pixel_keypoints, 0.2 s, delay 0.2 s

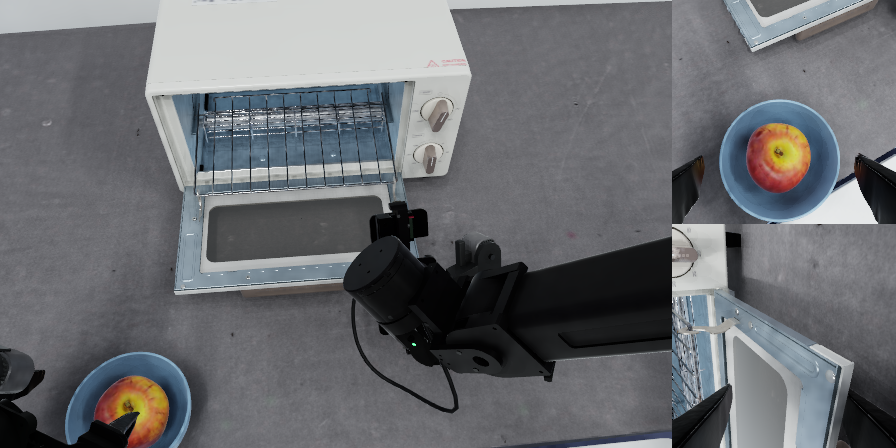R 62 37 654, -13 -31 94, 10 94 32, 63. L -212 146 455, 24 -4 97, 93 31 -21, 91. Camera 605, 0 -58 -82

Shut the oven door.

R579613500550500501555592499 L123863500302812499187730501
